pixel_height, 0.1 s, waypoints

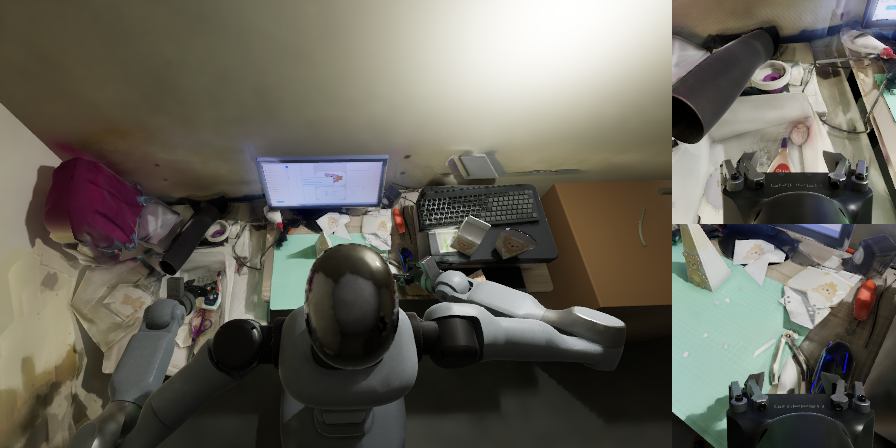R 231 1262 489, -34 79 51, 83 -1 56, 69. L -462 1225 432, 2 77 64, 100 1 -4, 77. Camera 1406, 0 88 47, 100 0 0

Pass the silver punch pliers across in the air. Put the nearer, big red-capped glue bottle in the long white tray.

R400269144500500500501 L245247189504470500501
